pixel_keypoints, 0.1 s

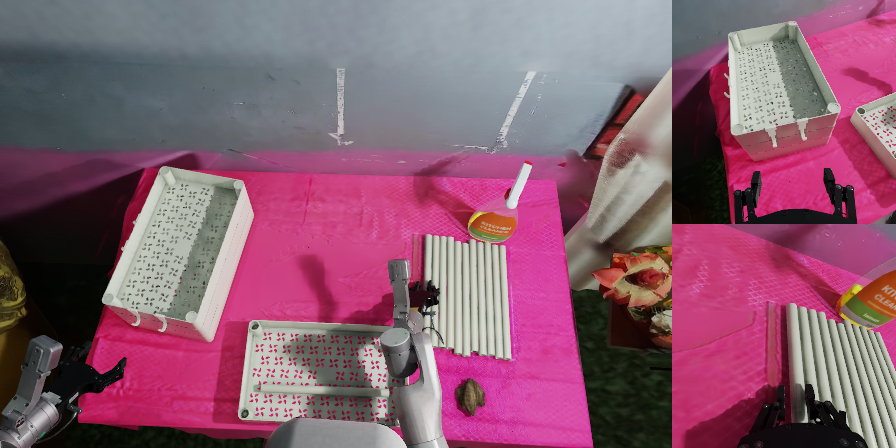R 210 151 1219, 34 -42 84, 91 -10 -41, 23. L -434 248 944, 29 -39 87, 92 35 -15, 70. Camera 1177, 0 -46 -89

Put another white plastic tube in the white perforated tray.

R577637502584594498592594506
